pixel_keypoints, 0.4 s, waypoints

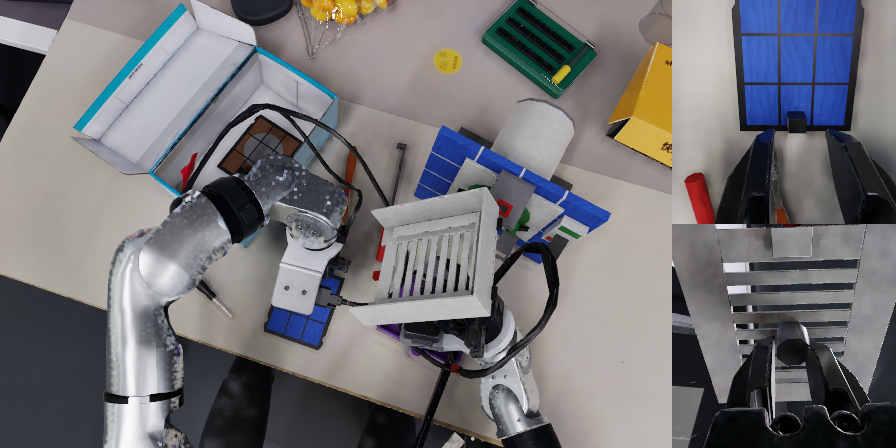R 104 51 586, -55 -58 -61, -22 80 -56, 18. L -31 59 776, -7 45 89, -95 -31 9, 29. Camera 807, 0 -28 -96

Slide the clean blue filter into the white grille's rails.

R650660500605564492603589509 L482518533460563529497582529
